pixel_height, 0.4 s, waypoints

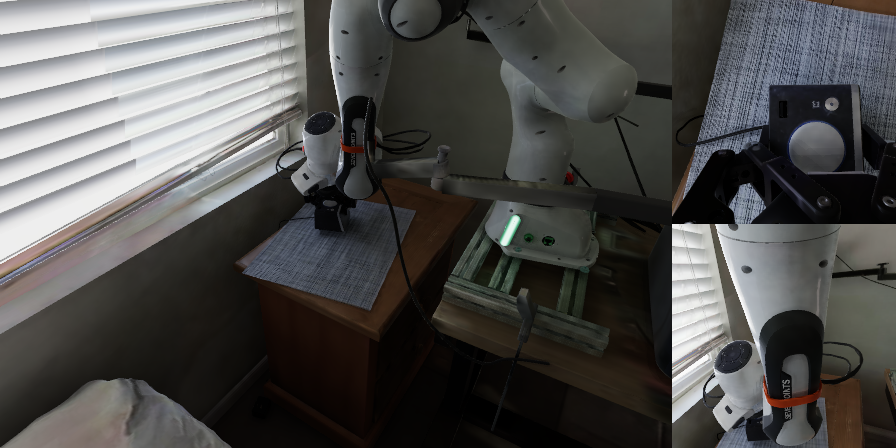R -10 638 1016, 8 91 41, 98 0 -20, 77. Camera 685, 0 56 83, 100 0 0

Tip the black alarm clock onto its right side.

R333201077466501507460
